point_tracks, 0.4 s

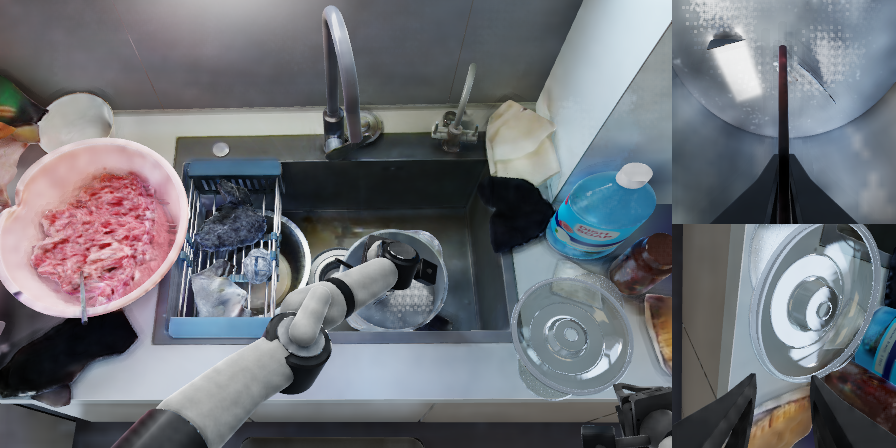R 435 265 928, -10 -18 98, -19 -96 -20, 33. L 72 106 1242, -16 38 91, -18 90 -40, 6. Camera 1287, -2 -41 -91
0: (673.3, 440.1, 0.811)
1: (624.3, 414.5, 0.933)
2: (620.9, 382.5, 0.923)
10: (385.2, 256.9, 1.133)
11: (370.4, 282.4, 1.237)
12: (372.4, 270.4, 1.248)

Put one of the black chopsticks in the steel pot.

0: (673.3, 440.2, 0.811)
1: (624.3, 414.8, 0.934)
2: (620.9, 382.2, 0.923)
10: (387.9, 263.7, 1.151)
11: (374.3, 287.4, 1.256)
12: (375.9, 278.4, 1.265)
